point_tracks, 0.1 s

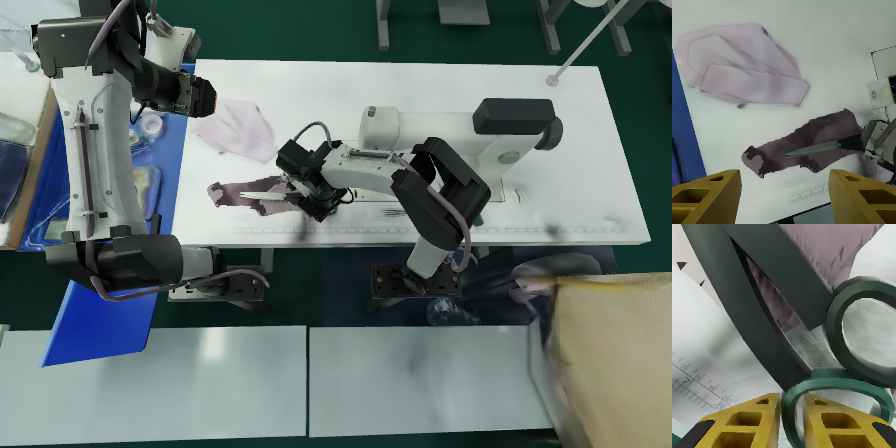R -35 -34 866, -6 29 95, 66 -70 26, 10. L -251 -218 628, 18 -11 98, 97 20 -16, 44. Camera 840, 5 -31 -95
0: (322.6, 191.1, 0.751)
1: (317.3, 214.1, 0.862)
2: (325.6, 205.7, 0.870)
10: (146.7, 81.4, 0.511)
11: (210.9, 103.3, 0.623)
12: (178.3, 98.1, 0.633)

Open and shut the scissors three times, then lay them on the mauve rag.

0: (322.6, 192.1, 0.758)
1: (319.0, 213.7, 0.870)
2: (324.7, 208.2, 0.875)
10: (146.8, 81.3, 0.511)
11: (211.2, 103.4, 0.623)
12: (178.0, 98.1, 0.634)
